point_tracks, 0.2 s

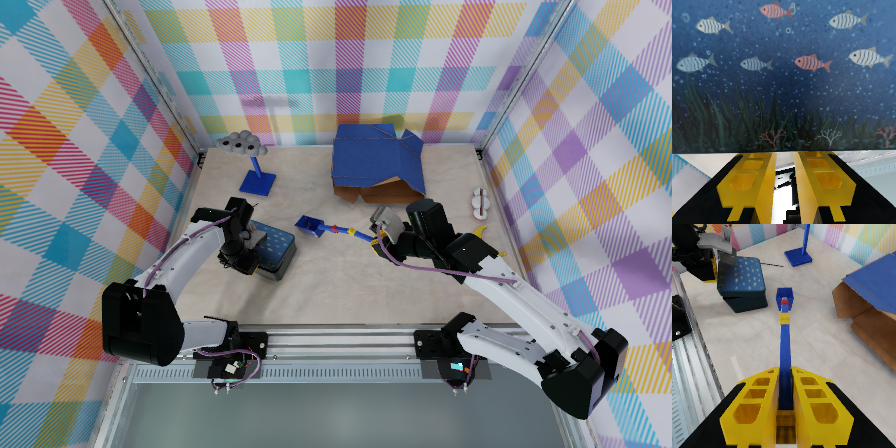R 105 45 728, -61 -1 79, 56 -72 42, 11. L -259 126 815, -1 54 84, 92 33 -20, 16. Camera 850, -2 -51 -86
0: (416.0, 244.6, 0.634)
1: (374.0, 245.8, 0.722)
2: (379.8, 237.0, 0.735)
10: (233.9, 248.4, 0.714)
11: (251.5, 270.1, 0.812)
12: (240.7, 265.6, 0.819)

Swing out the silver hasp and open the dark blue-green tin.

0: (415.5, 250.7, 0.663)
1: (376.6, 249.2, 0.754)
2: (380.3, 243.5, 0.762)
10: (233.8, 253.2, 0.724)
11: (251.8, 271.4, 0.826)
12: (242.4, 267.5, 0.832)
